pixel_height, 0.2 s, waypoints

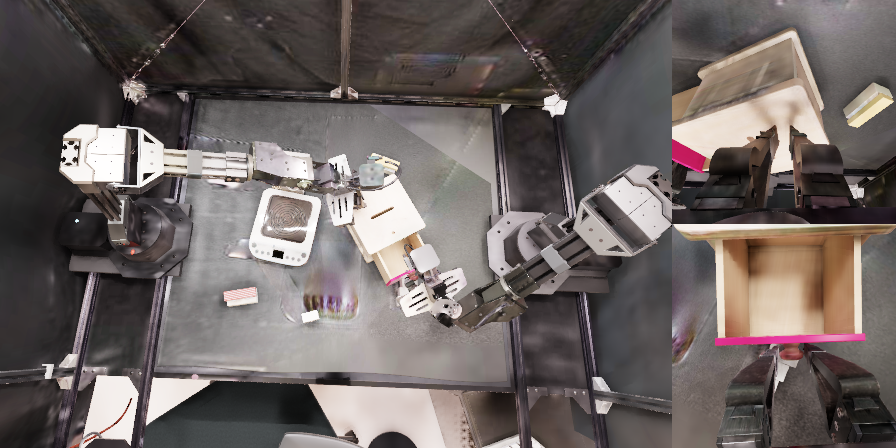R 182 935 146, -24 85 47, 89 0 46, 24. L 59 872 313, 52 85 4, -6 -1 100, 8. Camera 996, 0 96 28, 100 0 0

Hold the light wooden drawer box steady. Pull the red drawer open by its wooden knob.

R417282063500500500487 L360202120500500502499
